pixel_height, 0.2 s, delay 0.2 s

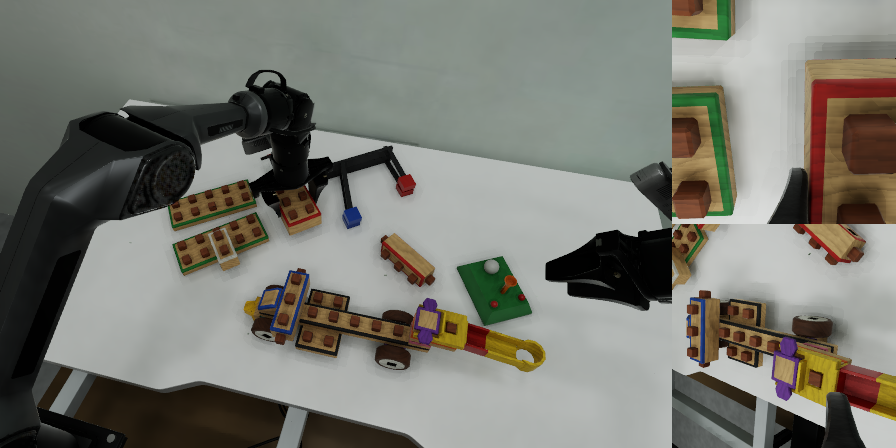R 262 418 219, -59 76 27, 78 62 -8, 41. L -75 599 468, 0 100 -1, 90 1 43, 63. Camera 643, 0 82 57, 100 0 0

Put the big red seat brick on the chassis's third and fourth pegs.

R569277225500500500501 L306195128501517499460
